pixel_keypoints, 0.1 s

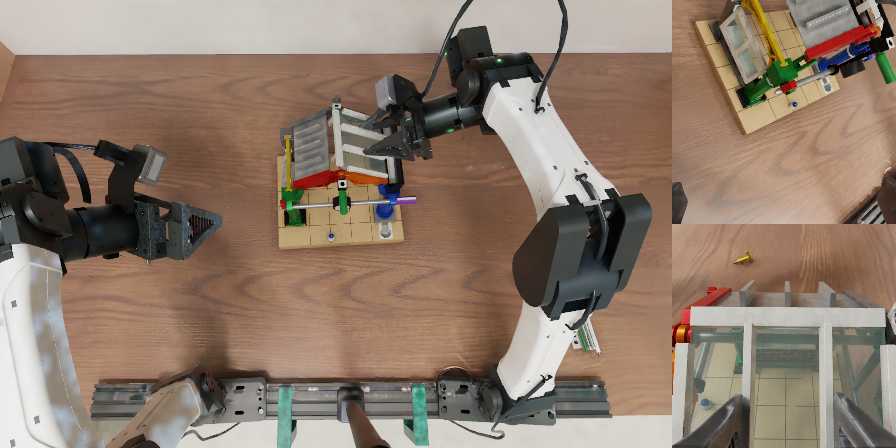R 55 -140 652, -89 20 40, -7 -94 33, 42. L -199 -11 551, 59 -15 79, 80 17 -57, 92. Camera 784, 0 -33 -94

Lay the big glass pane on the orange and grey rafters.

R610341509538383521536367500 L265508500383498497333479502
